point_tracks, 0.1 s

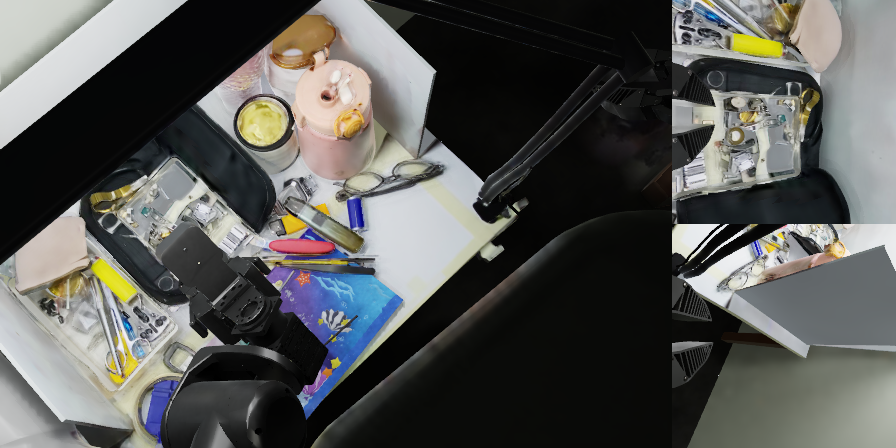R 294 -151 854, -73 -13 67, 36 -91 20, 17. L -165 54 955, -46 -24 85, 69 -70 18, 15. Camera 1007, 0 -24 -97
0: (725.5, 86.0, 0.774)
1: (603.1, 99.3, 0.851)
2: (613.0, 69.1, 0.858)
10: (235.0, 301.2, 0.852)
11: (210.2, 258.7, 0.958)
12: (189.2, 279.3, 0.952)

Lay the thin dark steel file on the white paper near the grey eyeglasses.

0: (741.1, 115.6, 0.779)
1: (619.7, 131.0, 0.859)
2: (627.7, 102.3, 0.866)
10: (235.5, 311.1, 0.843)
11: (211.5, 264.4, 0.947)
12: (189.7, 284.9, 0.942)
